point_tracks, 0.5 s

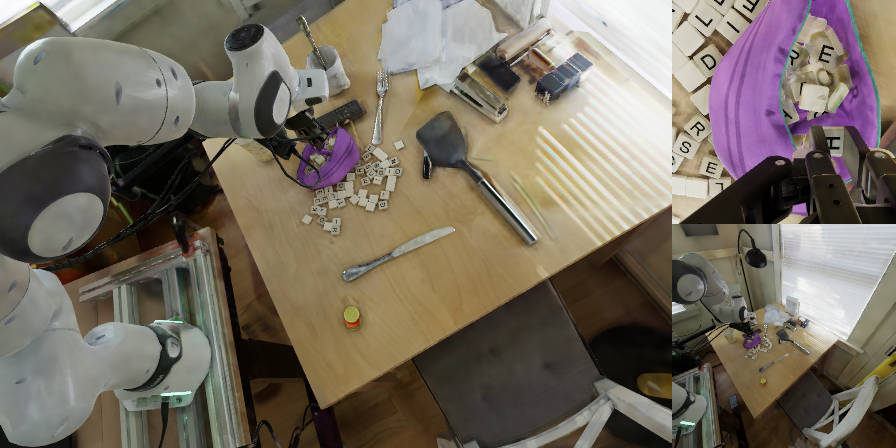R -46 -188 978, 30 33 89, -74 -51 44, 17. Camera 868, -29 -33 -90
0: (296.9, 114.3, 0.871)
1: (322.3, 146.9, 0.970)
2: (310.8, 140.1, 0.986)

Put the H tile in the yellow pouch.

0: (298.3, 113.6, 0.876)
1: (320.6, 144.5, 0.979)
2: (314.4, 140.8, 0.987)
